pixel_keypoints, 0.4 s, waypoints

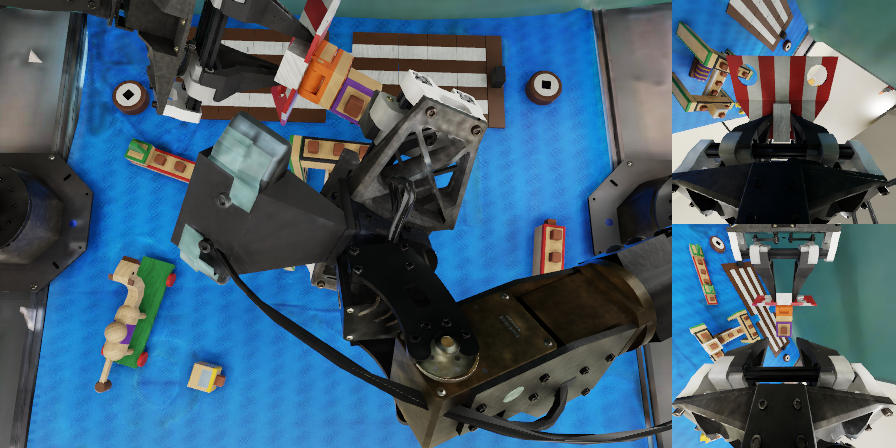R 23 -68 355, -10 -67 74, 42 -70 -58, 47. L -41 -148 400, 84 8 53, 43 -70 -58, 28. Camera 678, 0 -20 -98

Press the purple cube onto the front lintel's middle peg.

R547458609506370576540276593 L306176500457228521449260481
